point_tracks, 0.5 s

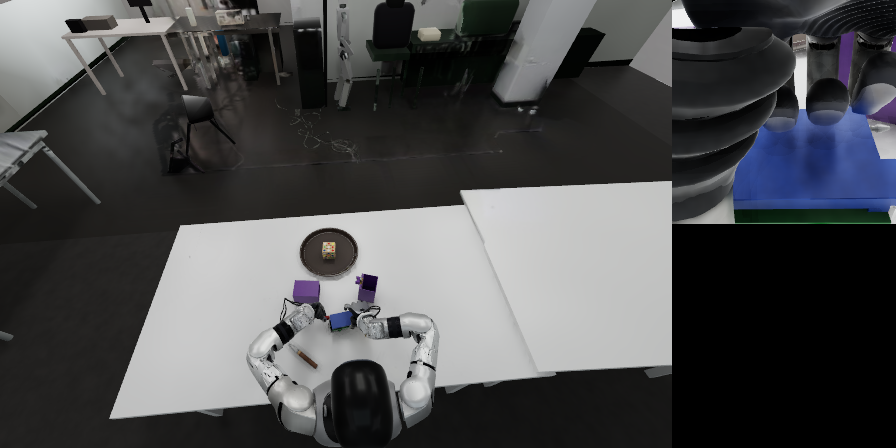R 53 357 1021, -22 73 64, 23 68 -70, 64, tips -12 -64 134, -13 -143 130, 4 -79 86, 19 -84 84, 33 -87 74. L -40 357 1031, 62 69 37, -19 -33 93, 13, tips -10 83 132, -12 109 132, -1 79 85, 14 83 83, 28 83 77. Camera 1062, -2 -64 -77
0: (359.2, 301.7, 0.944)
1: (347.4, 309.2, 1.050)
2: (353.3, 330.0, 0.991)
3: (-0.012, -0.064, 0.134)
4: (-0.013, -0.143, 0.130)
5: (0.004, -0.079, 0.086)
6: (0.019, -0.084, 0.084)
7: (0.033, -0.087, 0.074)
10: (304.6, 299.6, 0.987)
11: (324.8, 315.5, 1.047)
12: (326.1, 321.2, 1.016)
13: (-0.010, 0.083, 0.132)
14: (-0.012, 0.109, 0.132)
15: (-0.001, 0.079, 0.085)
16: (0.014, 0.083, 0.083)
17: (0.028, 0.083, 0.077)

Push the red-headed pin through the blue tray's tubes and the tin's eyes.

0: (359.6, 300.3, 0.937)
1: (347.6, 307.2, 1.046)
2: (353.8, 329.2, 0.985)
10: (303.8, 299.8, 0.986)
11: (324.1, 316.7, 1.041)
12: (325.0, 320.1, 1.023)
